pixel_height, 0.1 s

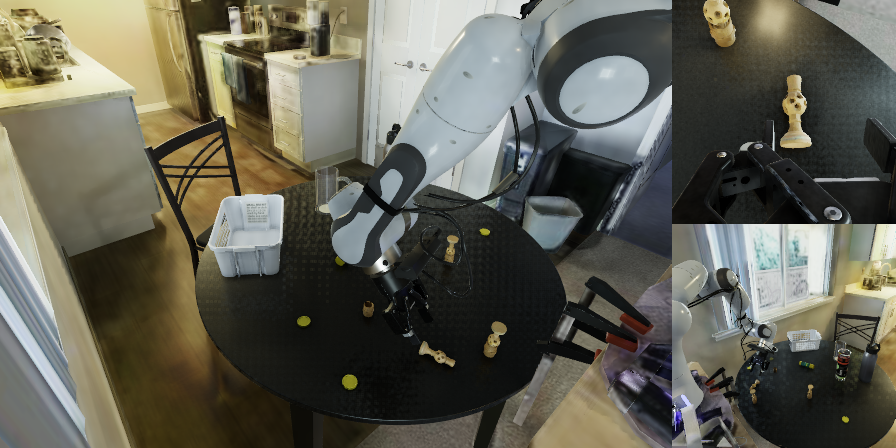R 189 640 560, 52 78 -36, -53 -3 -85, 70. Camera 722, 0 55 84, 100 -1 0

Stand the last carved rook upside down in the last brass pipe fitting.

R425334062503501496499
